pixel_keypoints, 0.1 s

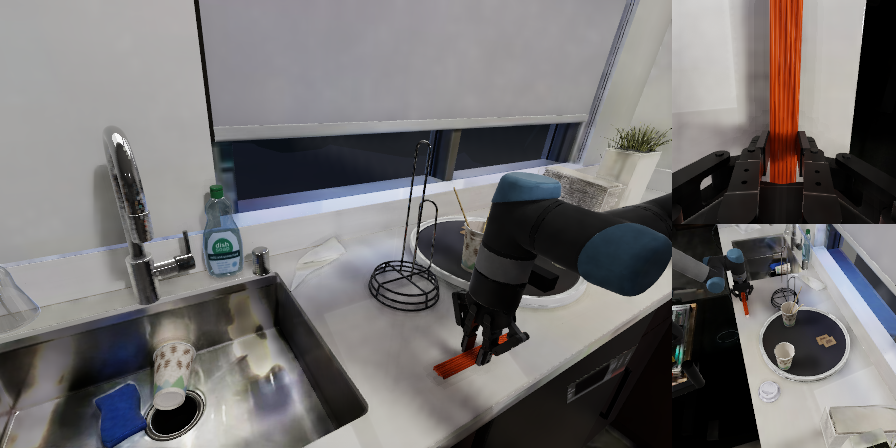R 240 214 557, -7 92 39, 47 38 -80, 22. Camera 457, 3 -91 -41

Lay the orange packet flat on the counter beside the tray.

R656605506633685490643697521
